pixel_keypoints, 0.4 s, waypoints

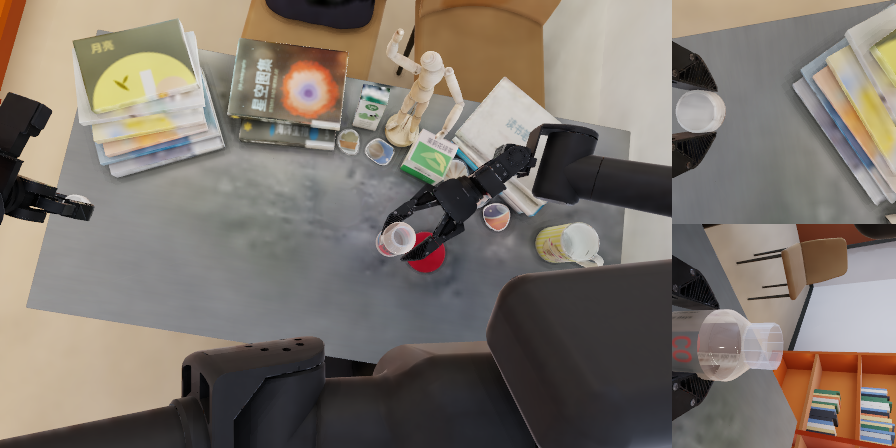R 104 33 758, -78 61 16, -61 -79 7, 52. L -438 -29 696, -2 8 100, 94 33 -1, 39. Camera 883, 5 -12 -99

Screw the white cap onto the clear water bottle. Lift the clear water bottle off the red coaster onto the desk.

R547484480484532483478478486 L249468348311497375284475377
